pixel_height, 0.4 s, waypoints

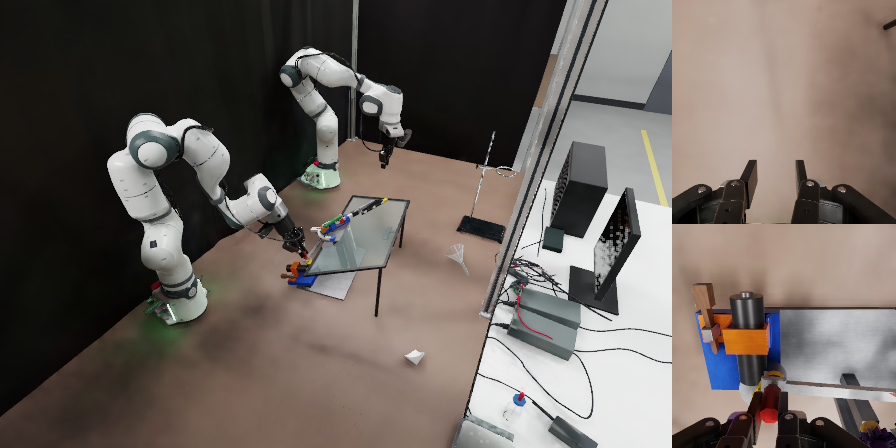R -128 978 1132, 50 84 -20, 36 2 93, 17. L 230 838 1601, -3 100 3, -46 1 -89, 36. Camera 1122, 0 60 80, 100 0 0

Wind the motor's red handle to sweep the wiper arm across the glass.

R296256138503499501483 L385164284500500500499
